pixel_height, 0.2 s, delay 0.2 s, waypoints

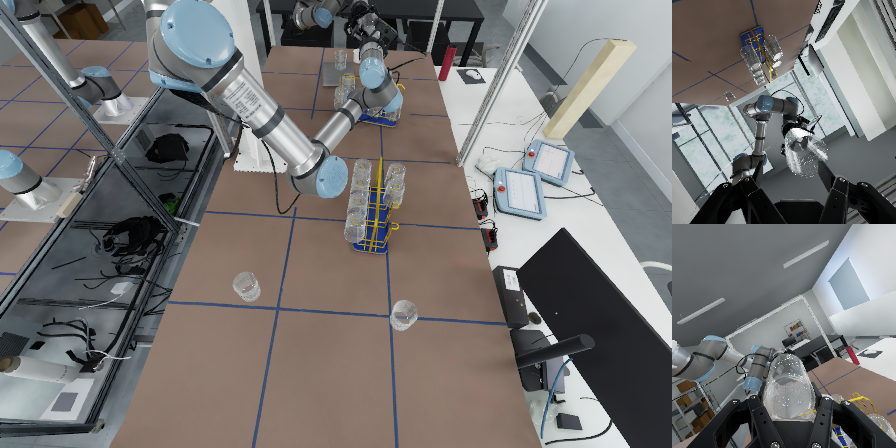R 132 460 1179, 6 1 100, 87 50 -6, 71. L 108 477 1285, -1 -3 -100, 86 -50 0, 85. Camera 1004, 1 82 57, 100 -1 0

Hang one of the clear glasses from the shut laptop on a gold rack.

R370034546501500500469 L362026529500500501503
